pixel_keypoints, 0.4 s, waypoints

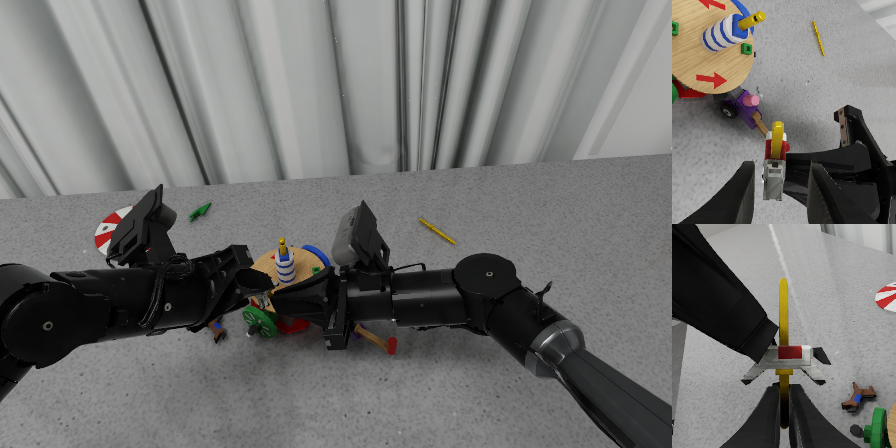R -57 87 541, -96 12 25, 16 -48 86, 4. L -95 69 511, 55 7 83, 72 -53 -44, 26. Camera 654, 0 -66 -75

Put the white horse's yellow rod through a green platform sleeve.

R554601500448622504452607497 L329604543435581536408611534
